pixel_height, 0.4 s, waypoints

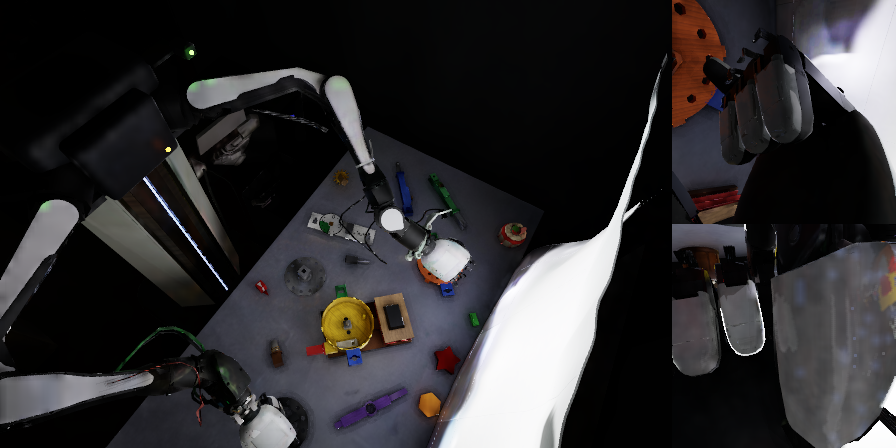R -113 924 15, 22 97 12, -52 1 85, 13, tips 11 89 76, 10 51 80, 20 74 15, 38 74 5, 55 71 -2. L 280 893 399, 16 96 21, 78 1 -62, 32, tips 23 -99 75, 22 -41 77, 18 -72 14, 37 -71 3, 52 -70 -7. Camera 951, 0 87 49, 100 0 0

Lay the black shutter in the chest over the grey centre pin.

R283424055501500500487 L443258058500500500506t500501500i500500500
